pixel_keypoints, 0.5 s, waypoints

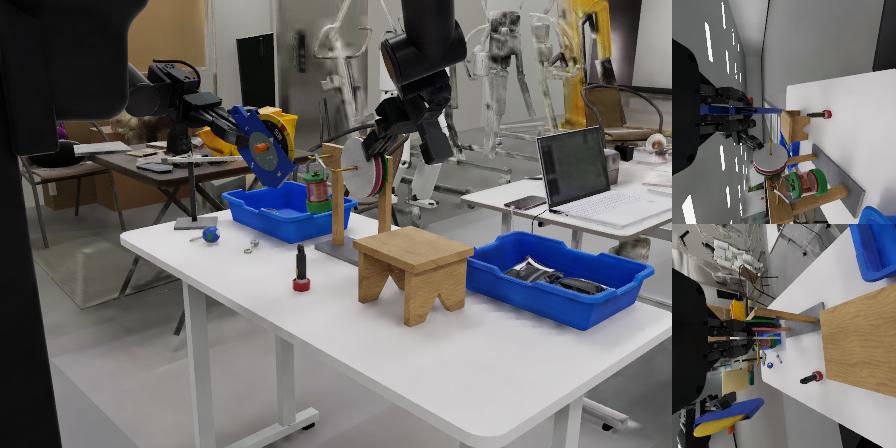R 69 -143 1366, -39 43 82, -86 16 -49, 5. L -181 -171 1360, 75 50 -43, 61 -28 75, 12. Camera 540, -1 -96 -30

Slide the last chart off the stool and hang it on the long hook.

R562346502543393504528396500 L376338501418377499411381505
